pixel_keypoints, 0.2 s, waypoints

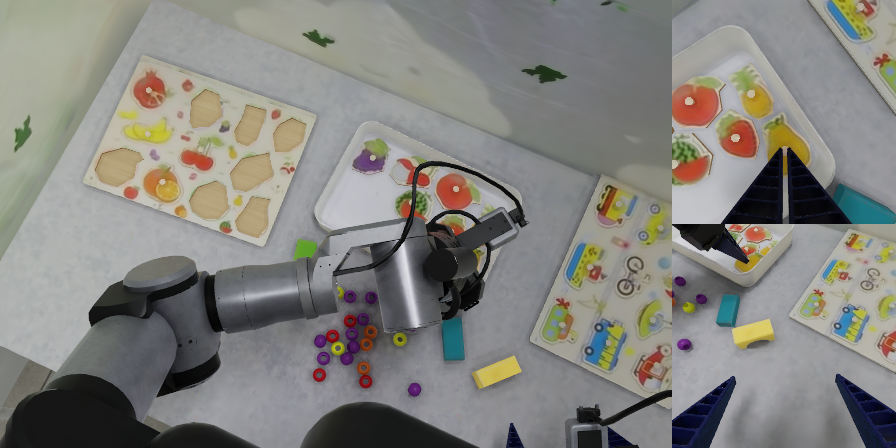R 282 261 1004, -8 -49 87, 99 -10 3, 103. L 184 59 1108, 43 0 90, 49 84 -23, 7. Camera 1119, 0 -27 -96

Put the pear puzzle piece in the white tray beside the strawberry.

R747885500667807500762791500 L600572511629572511622555509
